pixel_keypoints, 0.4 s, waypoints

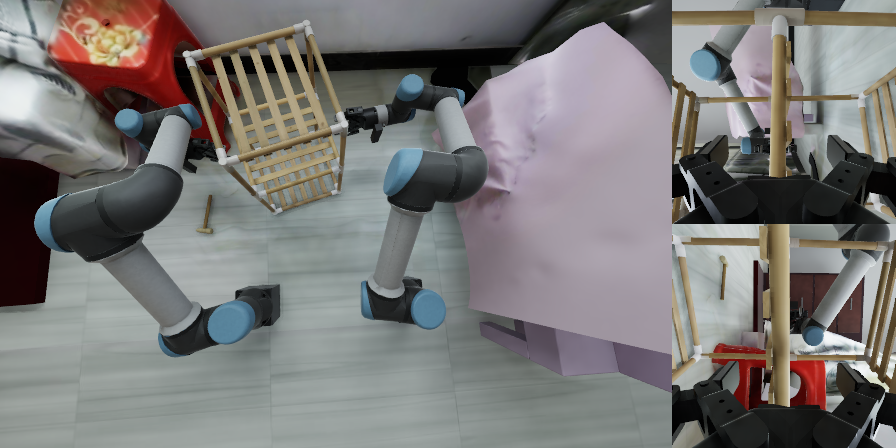R -2 -370 872, -97 22 -6, 3 -15 -99, 85. L -390 -255 846, 99 14 1, -3 15 99, 85. Camera 1104, 3 -15 -99

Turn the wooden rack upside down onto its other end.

R535341497504363503506336490 L354390492394408498379387484
